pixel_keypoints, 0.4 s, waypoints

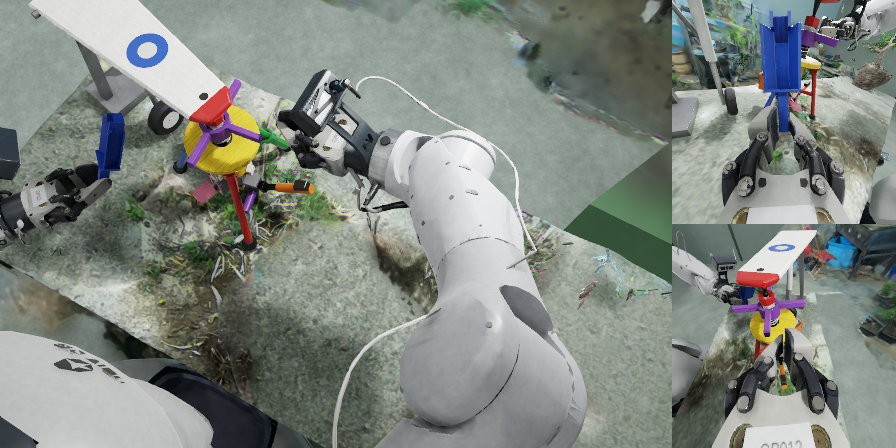R -73 -131 822, -86 -33 38, 47 -81 35, 0. L -342 -67 912, 91 -40 10, 38 73 -56, 12. Camera 956, 0 -34 -94

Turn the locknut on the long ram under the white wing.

R525383502441359499447341499 L193480500271440504269425496
